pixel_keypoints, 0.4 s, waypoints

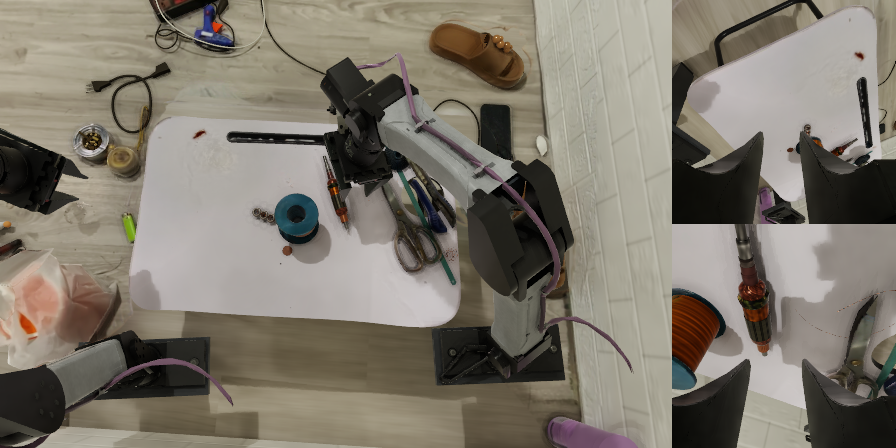R 32 -60 845, -20 28 94, 94 -21 26, 44. L -380 -56 677, -7 -5 100, 41 -91 -1, 30. Camera 874, 2 -21 -98

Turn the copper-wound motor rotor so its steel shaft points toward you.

R533410502499456502529446501 L180431487238408488223461490
